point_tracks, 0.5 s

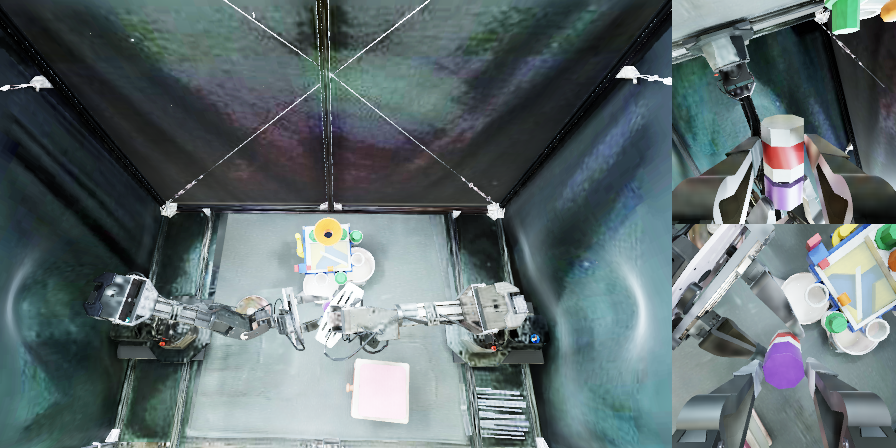R -12 218 971, -16 13 98, 53 -83 20, 34. L -26 226 1025, 96 -20 20, -22 -97 9, 34. Camera 1241, -1 -41 -91
0: (339.1, 313.6, 0.853)
1: (325.6, 318.1, 0.965)
2: (336.9, 299.6, 0.976)
10: (282.6, 318.3, 1.000)
11: (324.2, 297.4, 1.027)
12: (328.5, 317.2, 1.022)

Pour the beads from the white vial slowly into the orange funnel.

0: (340.5, 314.0, 0.837)
1: (327.8, 316.1, 0.950)
2: (336.3, 302.1, 0.958)
10: (282.8, 318.3, 0.999)
11: (325.0, 299.9, 1.025)
12: (328.2, 314.6, 1.022)
